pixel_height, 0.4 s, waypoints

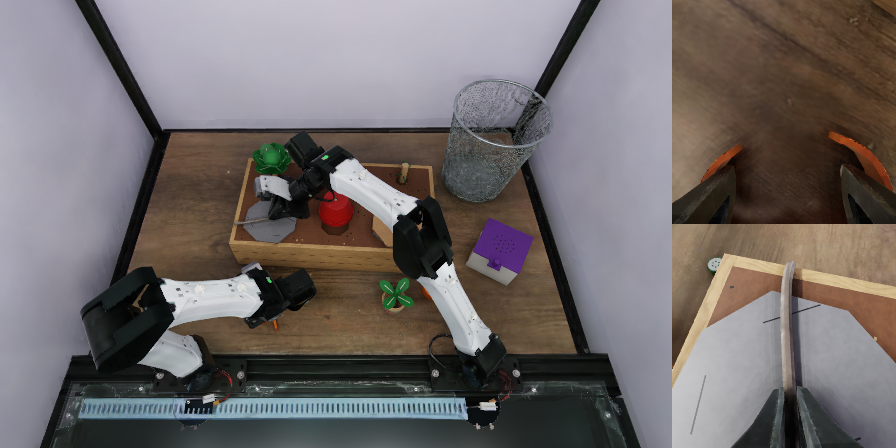R -154 807 525, -69 71 -15, -20 0 98, 6. L -180 920 341, -24 90 37, 85 1 53, 56. Camera 938, 0 85 53, 100 0 0

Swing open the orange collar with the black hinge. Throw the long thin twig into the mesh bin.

R273213143501500501494 L268299018500524499501
